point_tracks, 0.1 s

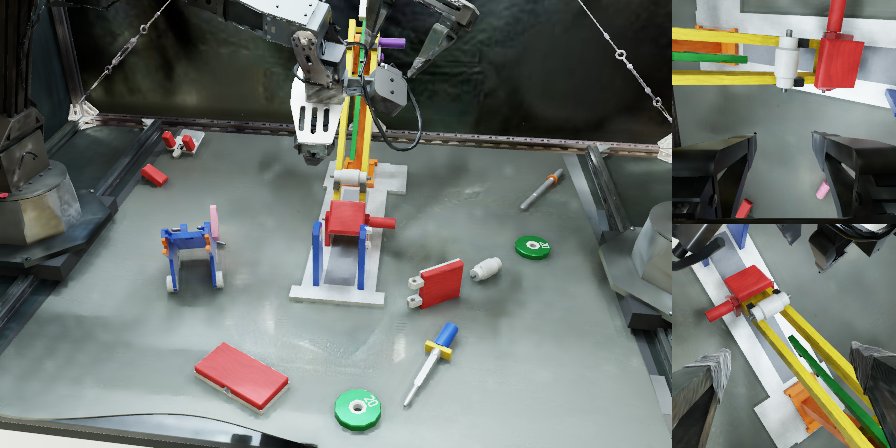R 75 -228 886, -49 84 22, -78 -54 32, 66. L -30 -109 907, 0 51 86, -3 86 -51, 42. Camera 587, 0 -83 -56
0: (436.3, -23.0, 0.860)
1: (416.4, 72.7, 0.873)
2: (365.5, 44.1, 0.900)
10: (311.1, 87.4, 0.804)
11: (313.3, 164.5, 0.892)
12: (315.4, 129.3, 0.923)

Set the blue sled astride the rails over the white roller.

0: (436.4, -23.2, 0.860)
1: (416.7, 72.7, 0.872)
2: (365.4, 43.9, 0.900)
10: (267.6, 85.9, 0.841)
11: (266.1, 166.6, 0.915)
12: (262.7, 135.9, 0.953)
